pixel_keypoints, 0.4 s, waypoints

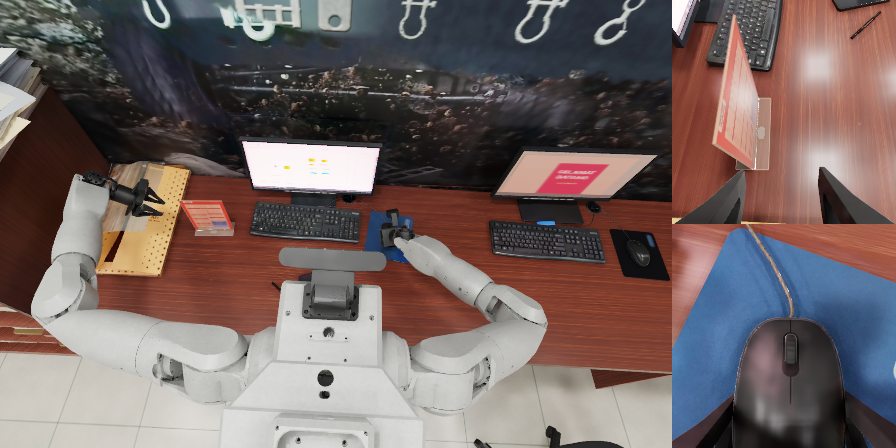R 217 42 1494, -12 -6 99, 98 -15 11, 62. L -599 -54 1262, 72 34 60, 2 86 -51, 45. Camera 1331, 2 -50 -86

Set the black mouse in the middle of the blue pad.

R562521504545518504561514503 L288455499323489497328462501
